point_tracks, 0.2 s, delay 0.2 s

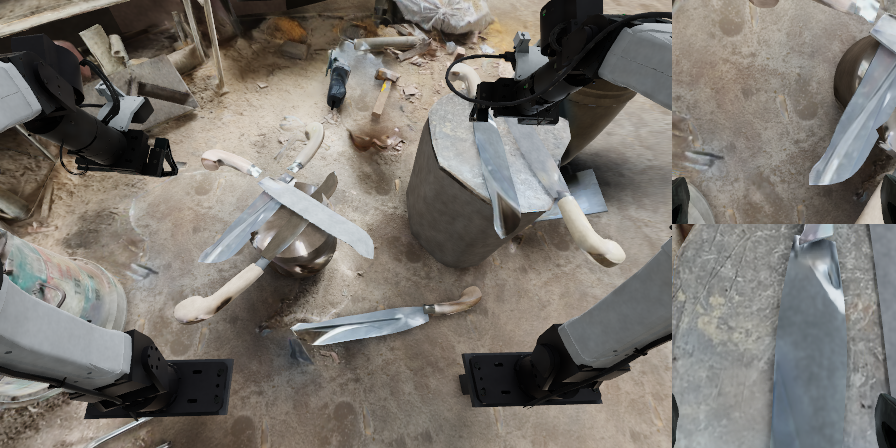R 317 -210 611, -5 1 100, 100 4 4, 96. L -348 -105 574, 7 17 98, 99 10 -8, 97. Camera 820, 3 -49 -87
0: (540.9, 89.4, 0.491)
1: (468.9, 115.1, 0.608)
2: (526.7, 118.3, 0.613)
10: (91.9, 138.2, 0.456)
11: (176.7, 169.5, 0.569)
12: (116.8, 164.2, 0.579)

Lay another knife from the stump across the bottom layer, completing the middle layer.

0: (550.1, 87.9, 0.494)
1: (476.7, 111.9, 0.612)
2: (534.7, 116.9, 0.617)
10: (91.8, 138.2, 0.455)
11: (177.0, 169.5, 0.568)
12: (116.4, 164.1, 0.578)
